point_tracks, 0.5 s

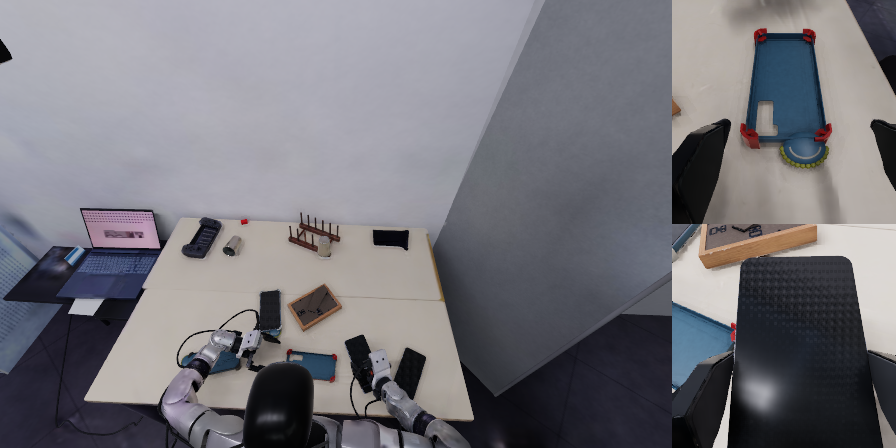R 87 432 926, -43 -22 88, 90 -17 40, 75. L -197 416 924, 89 39 25, -10 70 -71, 82. Camera 1036, 2 -70 -71
0: (385.2, 386.9, 0.820)
1: (350.2, 365.7, 0.907)
2: (376.1, 355.0, 0.945)
10: (237.1, 344.7, 0.894)
11: (269.6, 372.4, 0.888)
12: (277.8, 339.7, 0.960)

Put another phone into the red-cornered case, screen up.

0: (372.0, 376.5, 0.840)
1: (334.2, 369.5, 0.902)
2: (350.5, 351.0, 0.950)
10: (237.1, 344.6, 0.894)
11: (269.6, 372.6, 0.888)
12: (277.9, 339.5, 0.961)
